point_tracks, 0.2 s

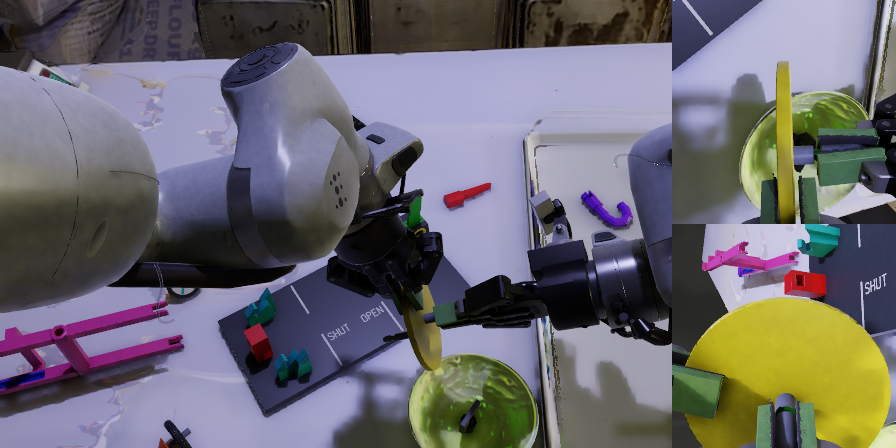R 131 106 794, -90 22 37, 43 37 83, 13. L 82 83 771, 42 61 67, 91 -24 -35, 12. Camera 846, -9 -62 -78
0: (553.1, 296.8, 0.750)
1: (443.7, 311.3, 0.781)
2: (452.0, 318.5, 0.808)
10: (367.0, 233.3, 0.691)
11: (421.8, 294.4, 0.766)
12: (394.7, 300.2, 0.777)

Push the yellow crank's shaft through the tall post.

0: (553.3, 296.7, 0.750)
1: (445.7, 312.7, 0.786)
2: (450.7, 317.1, 0.803)
10: (366.4, 233.6, 0.691)
11: (416.0, 295.9, 0.767)
12: (399.4, 299.5, 0.774)
